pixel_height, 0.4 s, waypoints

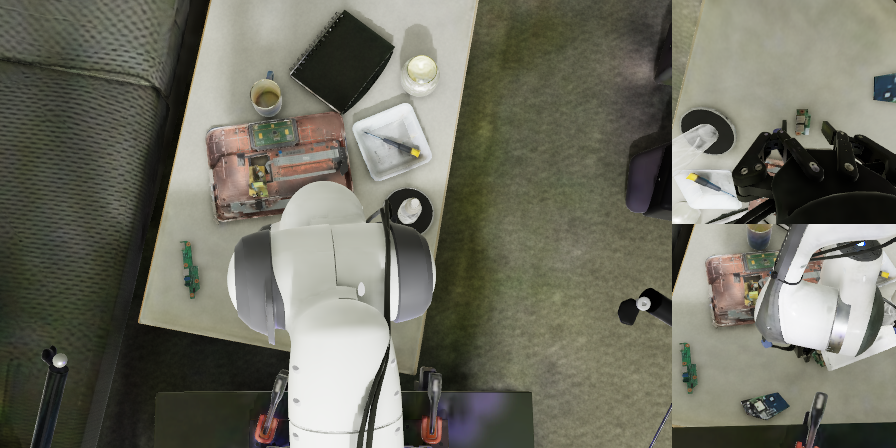R -15 1450 153, 0 100 0, -94 0 -35, 64. Camera 1470, 0 99 15, 100 0 0

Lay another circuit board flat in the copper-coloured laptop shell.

R329255010501499500501
